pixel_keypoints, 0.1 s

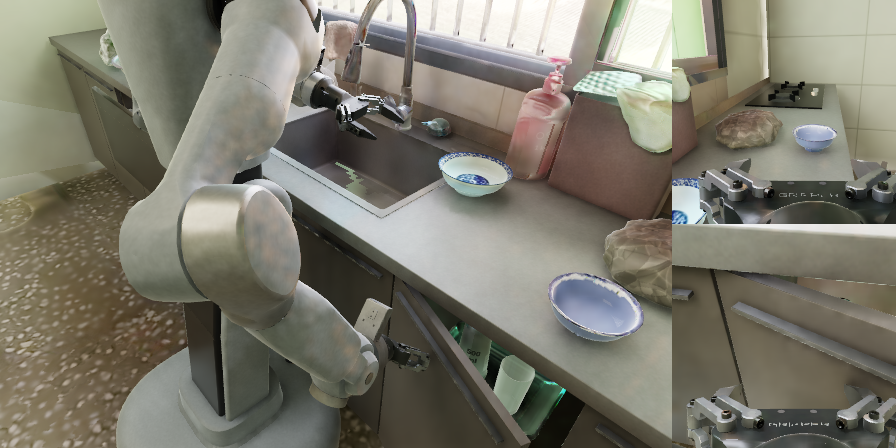R 139 238 909, 46 14 88, 80 36 -48, 101. L 112 -192 917, 77 52 -37, -62 46 -63, 101. Camera 596, 0 -81 -59

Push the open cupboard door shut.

R555684500547654501603695500 L509323500537376498571345502
